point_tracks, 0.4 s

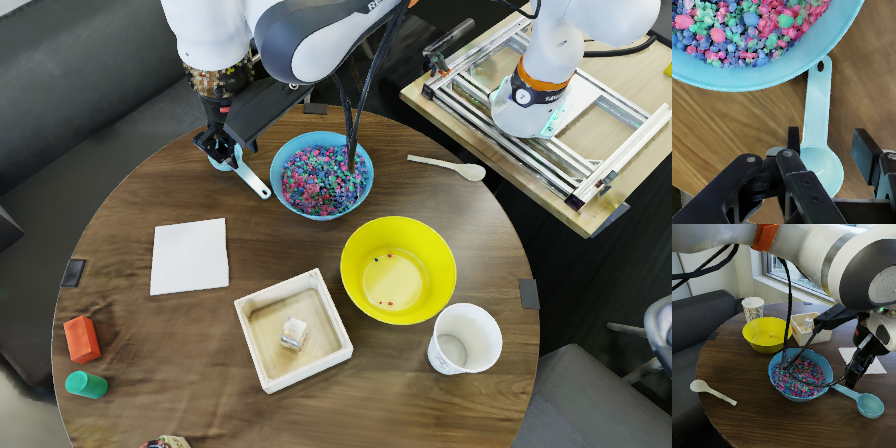R -158 -118 733, -2 48 88, -64 67 -38, 42. Camera 677, 1 -46 -89
0: (228.3, 101.7, 0.628)
1: (255.2, 142.6, 0.745)
2: (228.5, 165.1, 0.721)

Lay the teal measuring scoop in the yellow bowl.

0: (227.3, 108.0, 0.641)
1: (256.4, 147.1, 0.758)
2: (229.3, 169.6, 0.735)
